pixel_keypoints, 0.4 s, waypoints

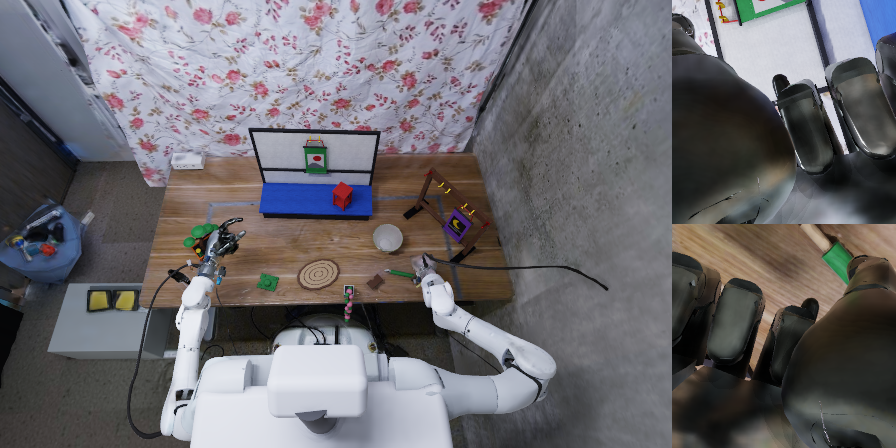R 308 192 1416, -5 47 88, -19 86 -47, 35, tips 0 -149 240, 1 -193 240, 9 -149 145, 31 -152 139, 49 -153 126. L -331 17 1270, 88 -48 2, -30 -51 81, 70, tips -41 132 229, -41 216 227, -17 158 128, 3 162 122, 21 171 111. Camera 1379, 1 -48 -88

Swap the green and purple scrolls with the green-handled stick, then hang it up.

R582561527576566526574589523t500500500i500500500 L378531500406496503409518497t500500500i500500500
